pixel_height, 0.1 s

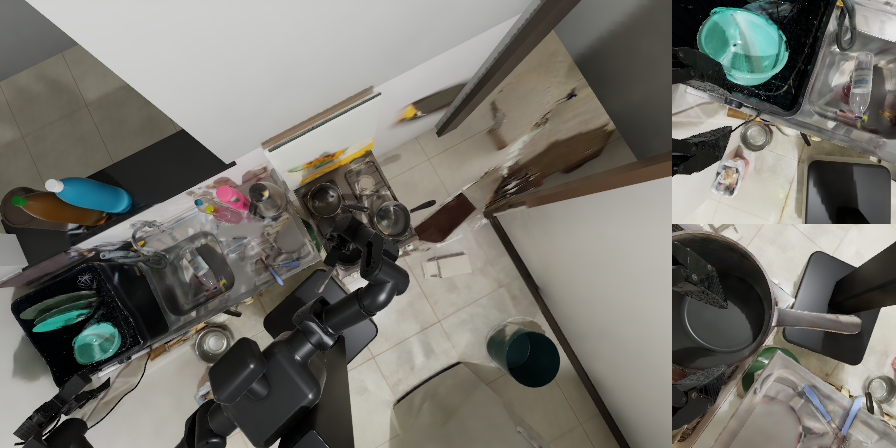R -3 1331 22, -13 97 -18, -89 -4 46, 69. L -862 1135 -455, -2 99 11, 73 9 -68, 39. Camera 1480, 0 100 9, 100 0 0

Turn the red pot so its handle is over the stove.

R335260147495509500501 L103375345500500500501
